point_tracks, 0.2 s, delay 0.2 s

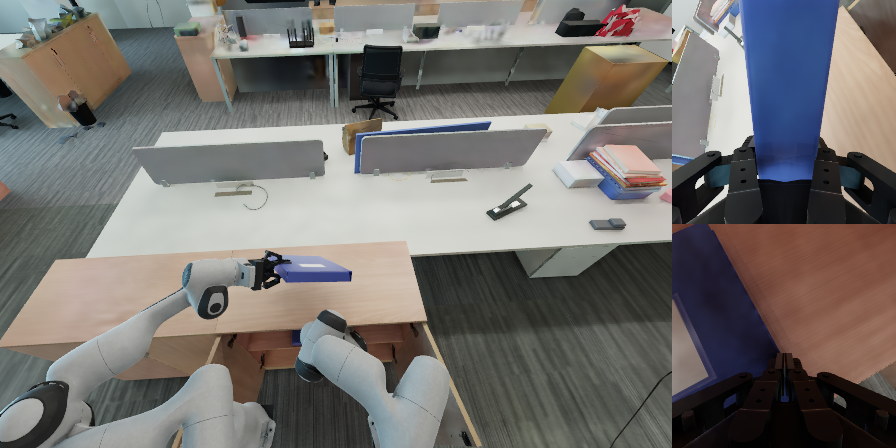R 74 576 1456, 21 27 94, 90 31 -30, 1. L -184 162 986, 75 5 66, -9 100 3, 35. Camera 1558, -2 -62 -78
0: (345.6, 332.5, 1.344)
1: (347.8, 329.3, 1.459)
2: (351.4, 331.0, 1.453)
10: (255.0, 270.4, 0.907)
11: (285.4, 275.6, 0.987)
12: (286.6, 260.8, 0.985)

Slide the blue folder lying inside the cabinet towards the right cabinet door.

0: (357.3, 336.4, 1.336)
1: (359.8, 333.9, 1.449)
2: (363.2, 335.8, 1.441)
10: (255.1, 270.4, 0.906)
11: (285.8, 270.9, 0.986)
12: (286.2, 265.5, 0.986)
